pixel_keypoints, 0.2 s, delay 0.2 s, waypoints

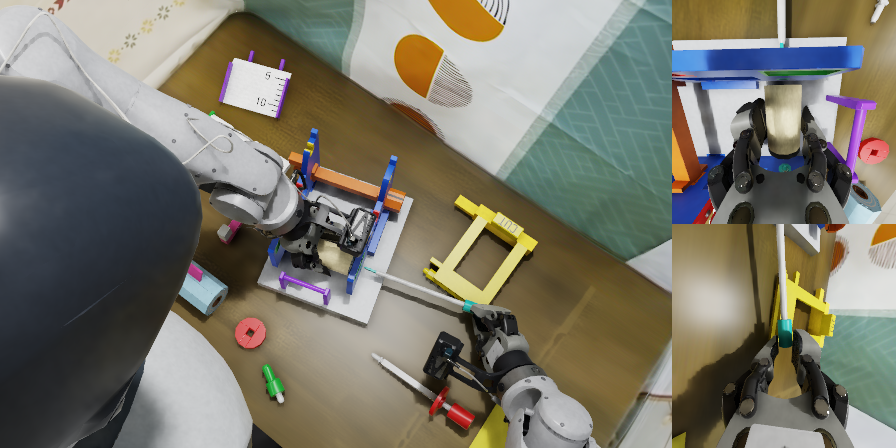R 235 144 1070, -21 -56 80, 27 -82 -51, 18. L -10 54 1110, 47 45 76, -35 88 -31, 46. Camera 1105, 0 -33 -94

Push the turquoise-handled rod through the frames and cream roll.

R669710502636635497641622506 L458502499493557506497542493
